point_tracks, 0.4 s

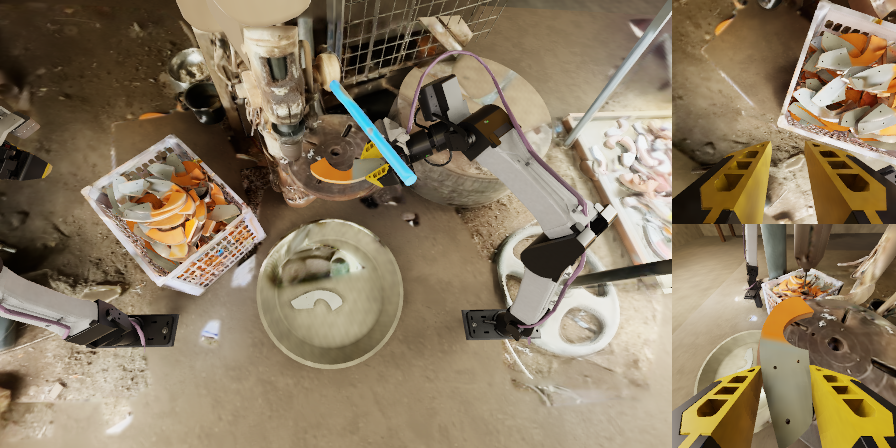R 72 -125 587, -87 32 37, -19 -92 34, 45. L -669 -133 601, 11 3 99, 91 41 -11, 33. Camera 927, 6 -35 -93
0: (422.8, 144.2, 0.543)
1: (372.0, 180.2, 0.576)
2: (365.3, 155.1, 0.599)
10: (-42.3, 148.3, 0.482)
11: (47.9, 169.6, 0.598)
12: (29.4, 160.6, 0.604)

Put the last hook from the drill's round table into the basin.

0: (430.8, 137.2, 0.532)
1: (376.0, 165.5, 0.571)
2: (373.7, 157.8, 0.578)
10: (-42.3, 148.2, 0.482)
11: (48.0, 169.6, 0.598)
12: (29.3, 160.4, 0.604)
